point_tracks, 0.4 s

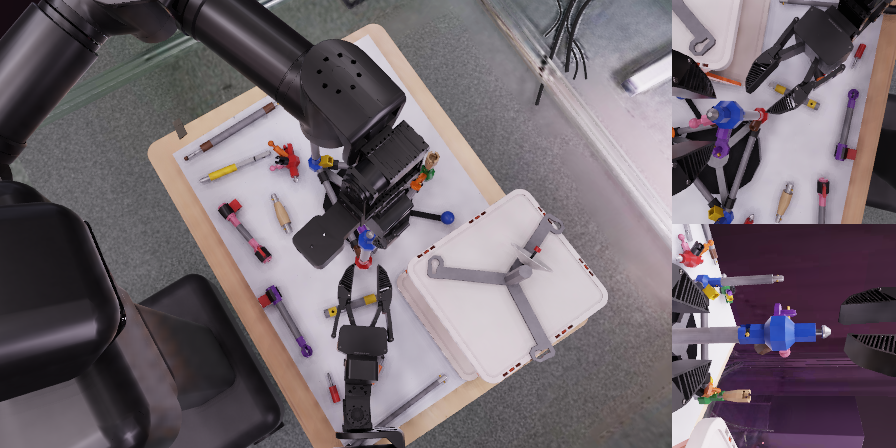R 51 80 955, 7 -96 26, 100 7 -1, 38. L 51 4 833, -1 28 96, -68 -70 20, 37. Camera 1102, 0 -25 -97
0: (361.9, 341.9, 0.924)
1: (348.7, 269.5, 0.955)
2: (382.8, 271.8, 0.954)
10: (375.9, 200.9, 0.718)
11: (356.7, 213.6, 0.838)
12: (383.0, 240.3, 0.827)

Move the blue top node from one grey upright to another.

0: (362.0, 337.8, 0.926)
1: (348.5, 265.7, 0.957)
2: (383.3, 268.0, 0.956)
10: (377.0, 204.9, 0.725)
11: (358.6, 215.4, 0.846)
12: (384.8, 242.5, 0.835)
